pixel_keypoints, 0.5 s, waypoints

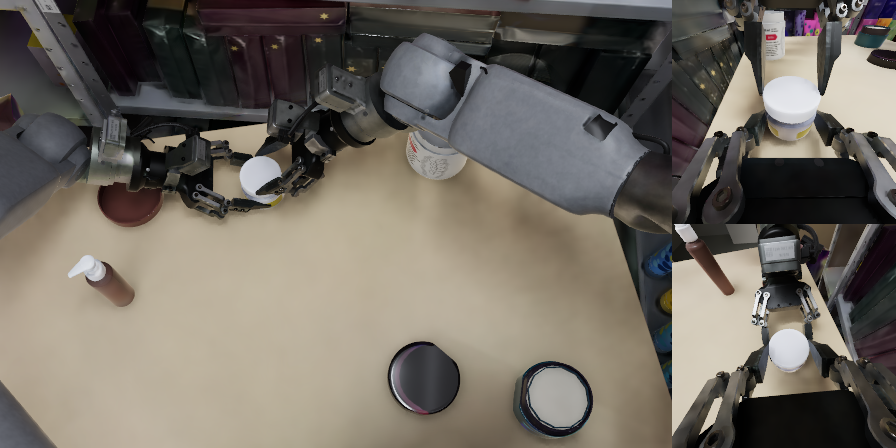R -105 -72 959, -69 29 66, -5 -93 36, 58. L -105 -56 1000, 90 12 41, 4 93 -36, 61. Camera 928, 0 -37 -93

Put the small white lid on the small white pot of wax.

R482412492421460506436401500 L350432497432482500430411498
